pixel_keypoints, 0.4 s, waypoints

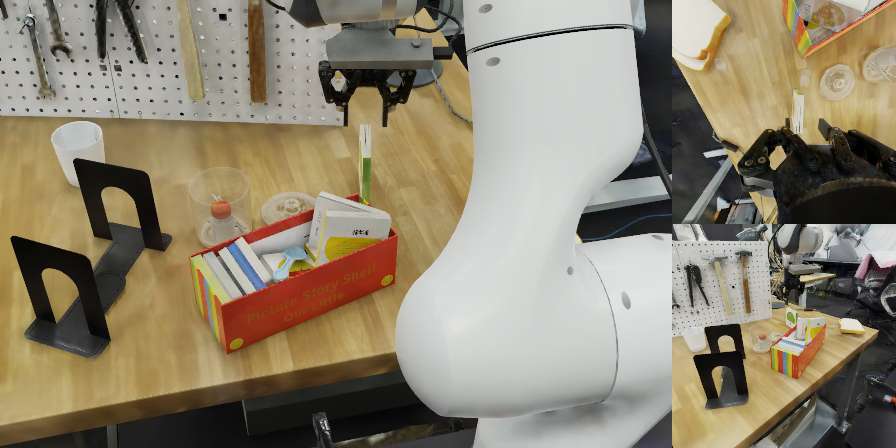R 44 -159 1279, -1 74 67, -100 0 -1, 55. Camera 869, 0 -75 -66

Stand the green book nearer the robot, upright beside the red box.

R532291531555390528504390529
